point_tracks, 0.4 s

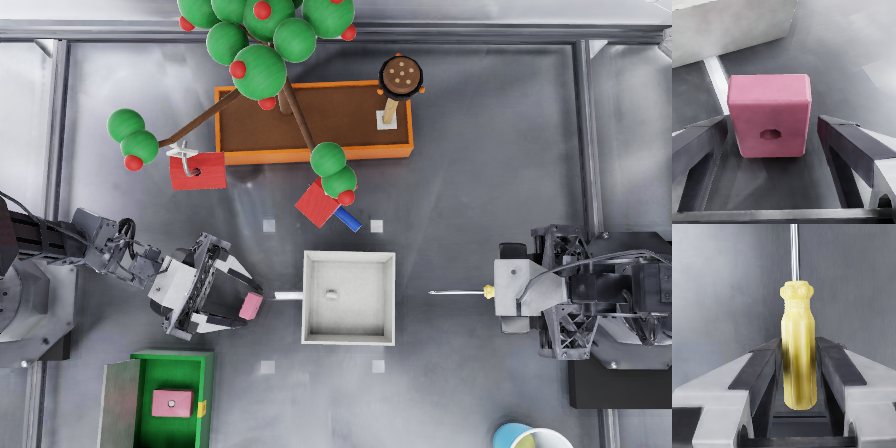R 231 87 722, -30 14 95, -1 -99 14, 18. L -134 122 846, 82 39 41, -38 92 -13, 50. Camera 883, 2 -14 -99
0: (581.5, 288.6, 0.608)
1: (516.1, 306.0, 0.719)
2: (514.5, 276.5, 0.724)
10: (172.6, 276.4, 0.796)
11: (238.2, 326.4, 0.841)
12: (256.7, 282.8, 0.850)

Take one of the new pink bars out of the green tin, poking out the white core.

0: (581.6, 288.6, 0.608)
1: (515.7, 300.2, 0.720)
2: (514.8, 282.1, 0.723)
10: (163.3, 273.6, 0.782)
11: (230.5, 325.1, 0.826)
12: (249.6, 279.5, 0.836)
